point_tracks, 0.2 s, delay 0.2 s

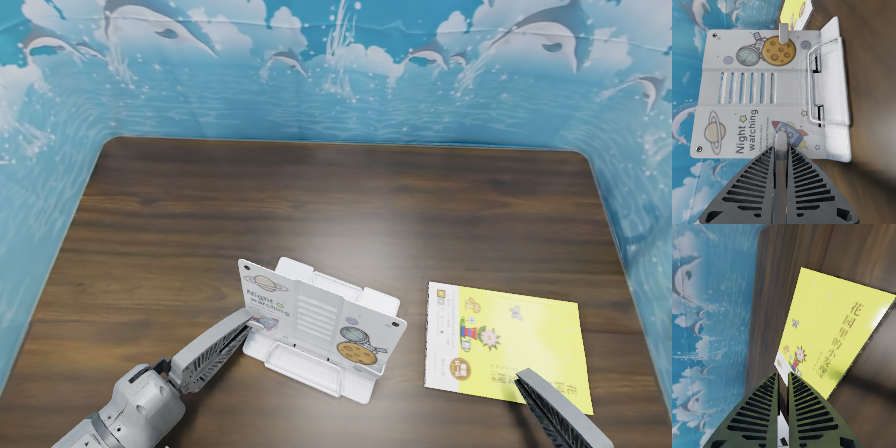R 252 209 432, -28 -52 80, 19 79 58, 11. L -134 141 474, 59 -54 60, -10 69 72, 15. Camera 563, -1 -43 -90
0: (617.9, 491.8, 0.336)
1: (530.8, 377.8, 0.423)
2: (527.3, 389.8, 0.441)
10: (167.0, 393.7, 0.402)
11: (243.6, 328.4, 0.486)
12: (241.0, 316.8, 0.461)

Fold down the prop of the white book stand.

0: (580.4, 455.6, 0.345)
1: (490.2, 358.4, 0.430)
2: (490.3, 370.2, 0.448)
10: (167.7, 405.6, 0.410)
11: (241.4, 332.5, 0.479)
12: (239.1, 327.7, 0.463)
